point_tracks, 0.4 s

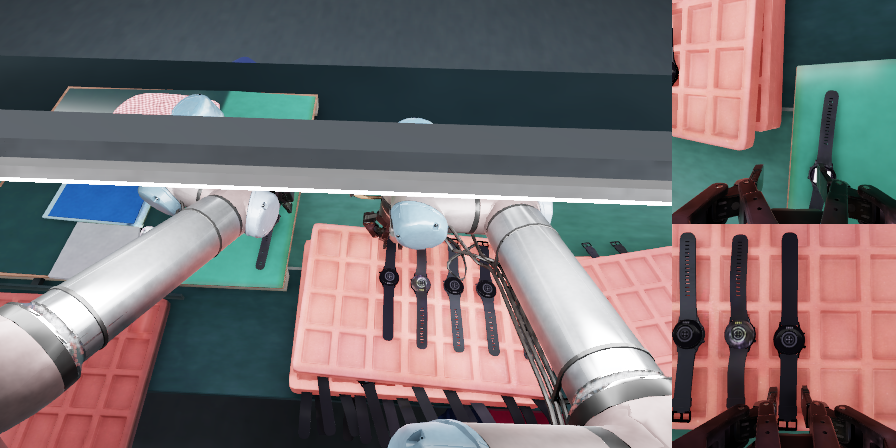R 122 39 863, 1 55 84, -99 -8 6, 28. L -136 -33 903, 32 47 82, -95 14 28, 60. Camera 899, 0 -54 -84
0: (399.5, 209.8, 0.763)
1: (403.7, 242.8, 0.861)
2: (381.4, 240.9, 0.865)
10: (249.6, 179.6, 0.805)
11: (260.0, 212.2, 0.915)
12: (292.0, 206.9, 0.892)

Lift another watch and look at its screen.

0: (398.4, 219.4, 0.774)
1: (402.6, 250.8, 0.873)
2: (380.6, 248.9, 0.876)
10: (249.6, 179.5, 0.805)
11: (260.0, 212.1, 0.915)
12: (292.1, 206.8, 0.892)
